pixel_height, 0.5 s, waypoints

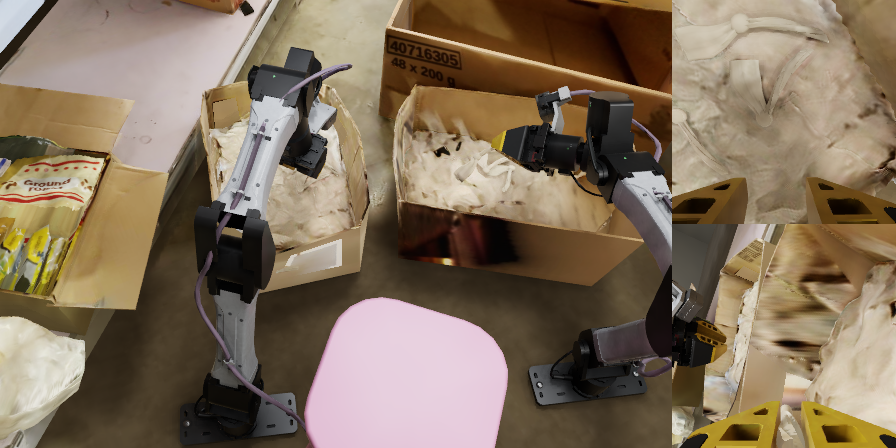R 283 883 694, -84 35 42, 49 82 29, 8. L -59 929 681, 8 99 15, 89 0 -45, 26. Camera 1145, 0 86 52, 100 0 0

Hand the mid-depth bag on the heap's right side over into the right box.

R520159223498507494492 L299177176494494503501
